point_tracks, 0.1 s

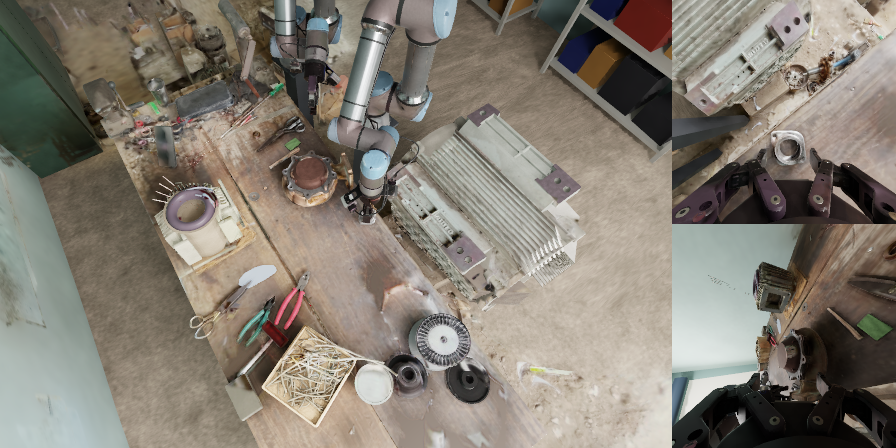R -84 -401 1428, -6 100 -1, 2 1 100, 87. L 112 -44 1453, -1 45 89, -14 89 -44, 70. Camera 1314, 1 -45 -89
0: (314.4, 78.0, 1.429)
1: (311.2, 107.0, 1.375)
2: (313.5, 115.7, 1.482)
10: (369.6, 194.8, 1.345)
11: (365.7, 222.7, 1.433)
12: (368.2, 201.1, 1.472)

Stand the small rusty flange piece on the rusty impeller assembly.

0: (314.4, 78.0, 1.429)
1: (311.2, 107.0, 1.375)
2: (313.6, 115.7, 1.482)
10: (369.2, 195.4, 1.349)
11: (365.3, 223.2, 1.436)
12: (367.8, 201.6, 1.476)
